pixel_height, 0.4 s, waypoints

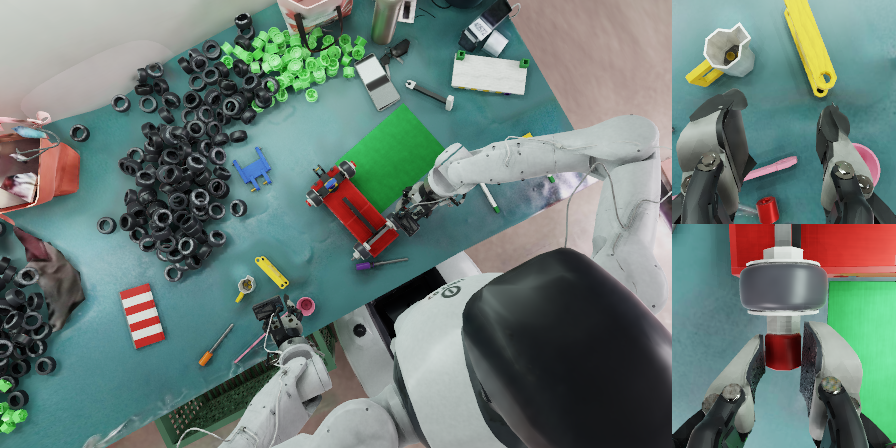R 188 1196 84, -39 85 -36, -67 0 74, 23. L -158 1149 -159, -37 71 59, 91 13 40, 43. Camera 1265, 0 100 4, 100 0 0

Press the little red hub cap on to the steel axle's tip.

R405212069500500500477 L293353075482481474501
